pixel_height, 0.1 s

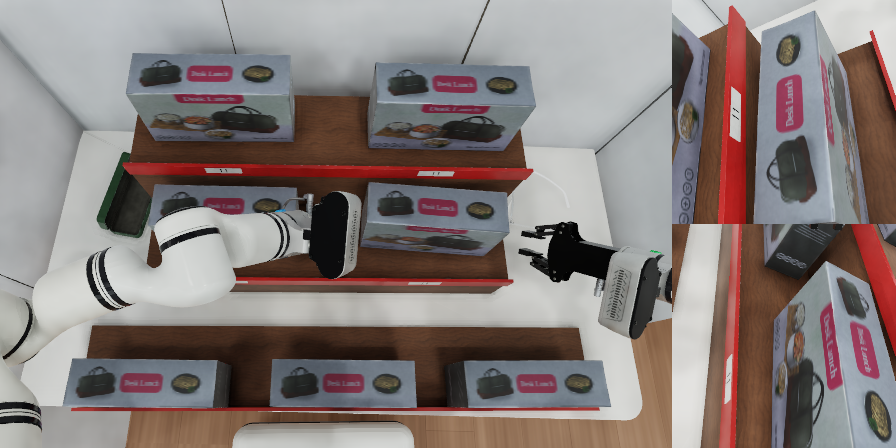R 330 695 230, -53 71 46, 5 -52 86, 23. L 36 689 257, 49 79 38, -6 46 -89, 24. Camera 955, 3 94 35, 100 -3 0

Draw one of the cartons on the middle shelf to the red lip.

R534242263501500500501 L349223268501500499499
